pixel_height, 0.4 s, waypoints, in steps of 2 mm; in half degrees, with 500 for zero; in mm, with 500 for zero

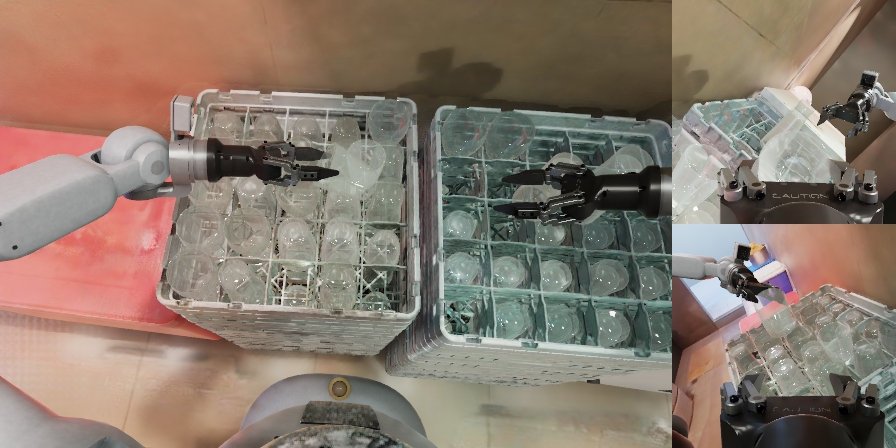R 252 595 283, -86 47 21, 42 40 82, 74. L -9 617 345, 98 17 6, 15 -63 -76, 75. Camera 1590, 0 93 36, 100 0 0

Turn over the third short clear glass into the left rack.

R443202486485508559501 L333191485471476456459
